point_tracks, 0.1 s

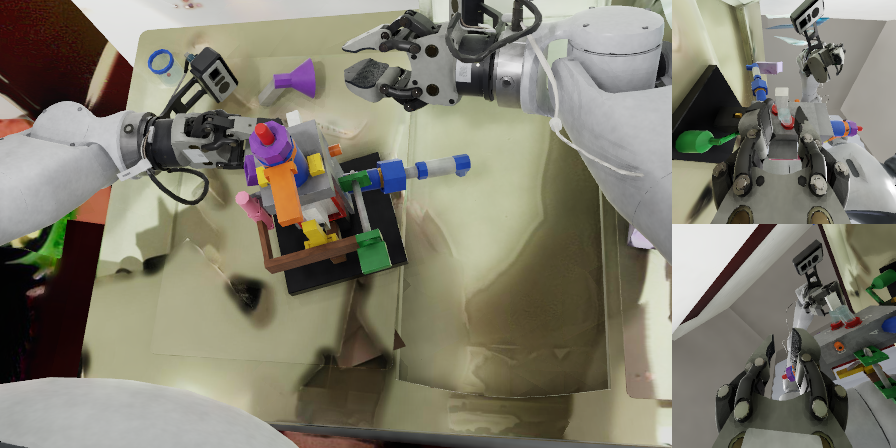R 17 -166 735, -92 -14 36, 10 82 56, 22. L -68 -99 826, 97 -3 -23, -22 -38 -90, 26. Camera 847, -23 -33 -92
0: (471.0, 66.1, 0.692)
1: (351.0, 38.8, 0.723)
2: (354.5, 78.2, 0.747)
10: (177.2, 142.2, 0.853)
11: (269.5, 125.8, 0.805)
12: (281.6, 145.7, 0.846)

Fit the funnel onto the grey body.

0: (471.1, 66.1, 0.692)
1: (351.1, 38.7, 0.723)
2: (354.6, 78.1, 0.747)
10: (166.1, 139.3, 0.854)
11: (258.3, 120.8, 0.809)
12: (270.7, 141.2, 0.851)
